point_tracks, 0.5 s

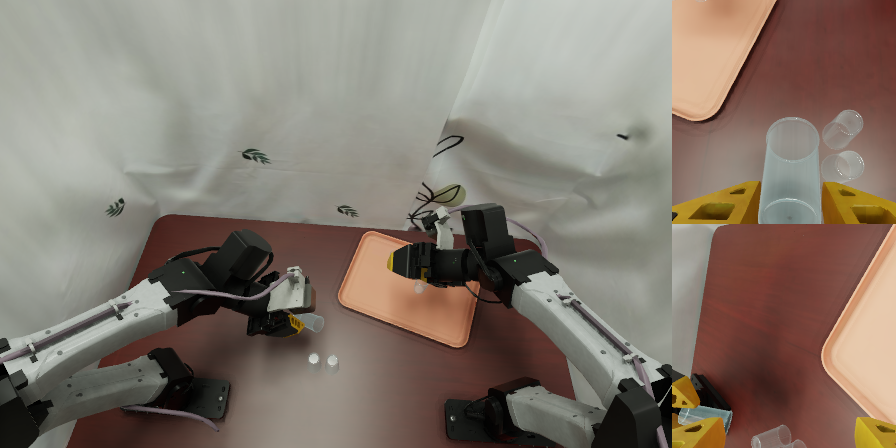R 126 81 784, -75 8 65, 65 24 72, 56. L -69 170 754, 68 41 60, 0 82 -57, 25. Camera 871, 2 -55 -83
0: (461.5, 265.2, 0.705)
1: (390.7, 262.9, 0.756)
2: (412.0, 269.4, 0.811)
10: (245.5, 296.3, 0.682)
11: (297.9, 328.1, 0.741)
12: (299.2, 304.7, 0.767)

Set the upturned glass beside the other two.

0: (459.3, 261.0, 0.711)
1: (402.8, 266.6, 0.803)
2: (433.7, 264.0, 0.835)
10: (259.0, 318.7, 0.669)
11: (288.0, 351.1, 0.753)
12: (290.2, 327.9, 0.776)
